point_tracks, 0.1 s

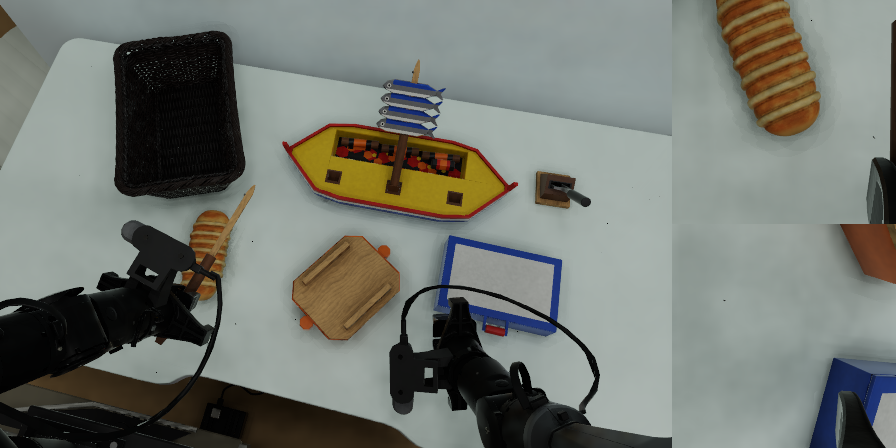R 146 150 730, -9 -20 98, -4 -98 -20, 31. L -194 94 674, 21 -3 98, 88 43 -18, 14. Camera 823, 0 -37 -93
0: (470.1, 373.3, 0.613)
1: (441.1, 349.0, 0.735)
2: (441.2, 315.0, 0.725)
10: (129.8, 315.3, 0.556)
11: (196.0, 303.0, 0.671)
12: (174.2, 291.1, 0.677)

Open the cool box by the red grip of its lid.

0: (487.1, 383.5, 0.626)
1: (461.5, 351.3, 0.748)
2: (466.7, 318.5, 0.734)
10: (130.1, 315.3, 0.556)
11: (191.7, 300.6, 0.672)
12: (178.7, 293.4, 0.675)
